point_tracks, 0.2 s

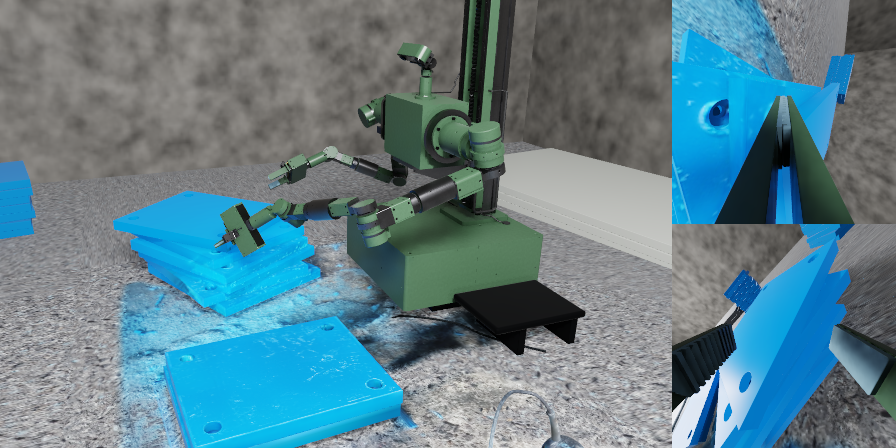R -260 -173 2401, -85 45 -26, -11 33 94, 86. L -377 65 1911, -74 41 53, -49 -87 -1, 0. Camera 965, 0 -94 -34
0: (297.7, 168.8, 2.433)
1: (272.1, 176.0, 2.352)
2: (271.9, 186.4, 2.451)
10: (243.8, 229.0, 1.848)
11: (217.8, 241.4, 1.911)
12: (220.9, 246.8, 1.912)

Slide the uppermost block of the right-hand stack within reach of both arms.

0: (295.9, 167.7, 2.442)
1: (270.2, 174.6, 2.363)
2: (270.4, 185.4, 2.457)
10: (242.1, 227.7, 1.847)
11: (216.7, 241.1, 1.911)
12: (219.9, 246.4, 1.911)
